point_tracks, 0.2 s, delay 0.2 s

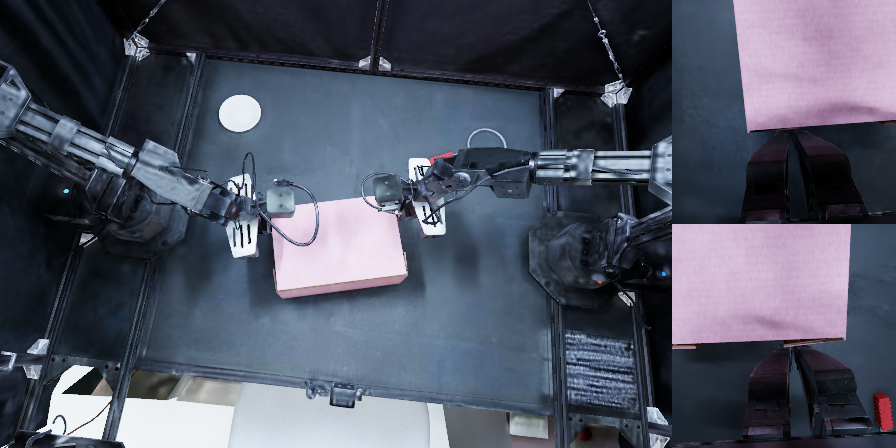R 134 -17 863, -34 31 89, -12 -95 29, 0. L -140 11 844, 33 24 91, 12 95 -30, 0. Camera 897, 1 -29 -96
0: (433.6, 193.3, 0.757)
1: (402.3, 220.1, 0.860)
2: (400.7, 210.9, 0.866)
10: (232.7, 213.6, 0.735)
11: (266.5, 234.4, 0.841)
12: (265.8, 224.8, 0.847)

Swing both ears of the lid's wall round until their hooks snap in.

0: (429.4, 194.9, 0.753)
1: (397.6, 221.6, 0.855)
2: (396.0, 212.3, 0.861)
10: (240.4, 213.5, 0.737)
11: (273.6, 233.9, 0.843)
12: (272.8, 224.4, 0.849)
